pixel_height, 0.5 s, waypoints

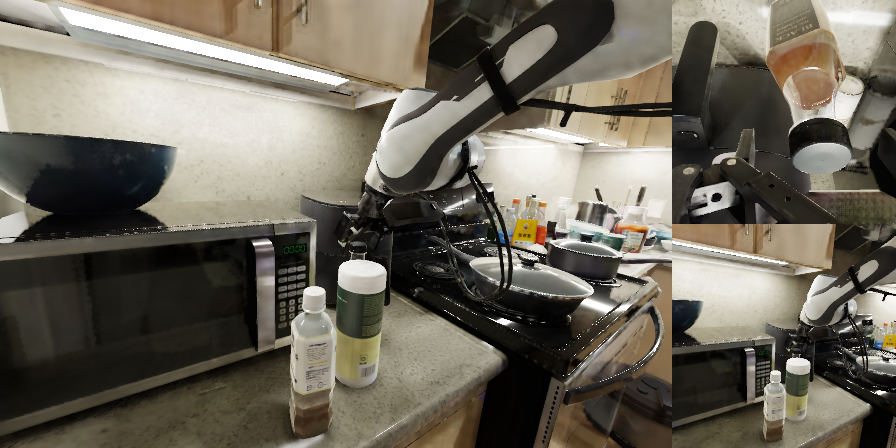R 57 187 589, -24 91 34, -81 0 -58, 88. Camera 386, 1 21 98, 100 -5 0

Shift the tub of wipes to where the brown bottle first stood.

R373240245500501500501
